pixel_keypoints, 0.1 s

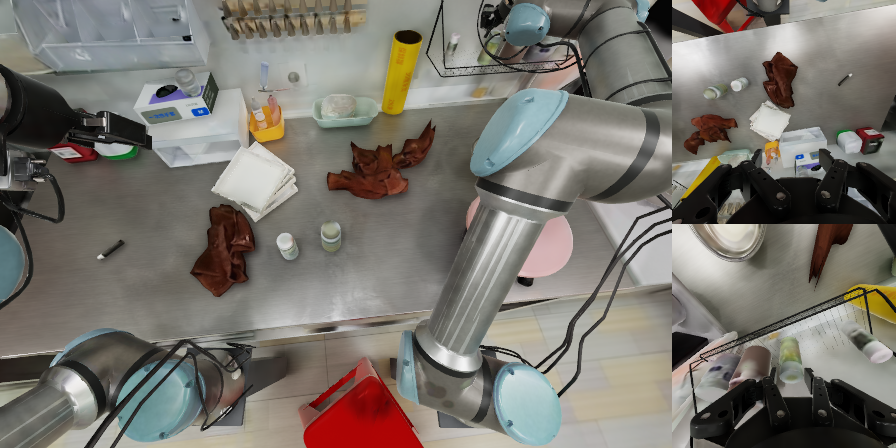R 469 -553 777, 19 -11 98, -94 -29 15, 48. L -344 -131 428, 1 -5 100, -100 -3 1, 87. Camera 746, 0 -43 -90

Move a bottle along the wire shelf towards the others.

R677178507669222507649217505 L203339499256377499319380500
